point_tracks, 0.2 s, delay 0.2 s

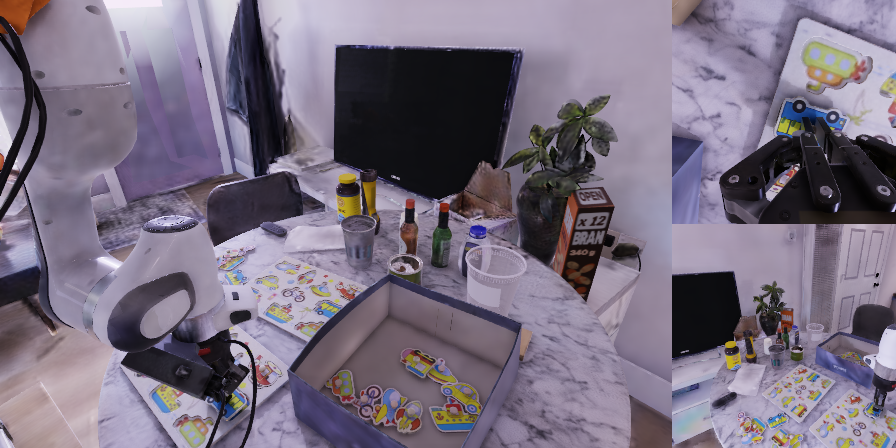R -199 300 664, 6 88 47, -91 -15 39, 11. Camera 599, -6 -88 -48
0: (207.9, 345.2, 0.607)
1: (229.7, 397.8, 0.658)
2: (215.8, 392.0, 0.670)

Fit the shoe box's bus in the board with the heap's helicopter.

0: (211.8, 348.1, 0.616)
1: (230.7, 398.7, 0.669)
2: (221.6, 394.8, 0.677)
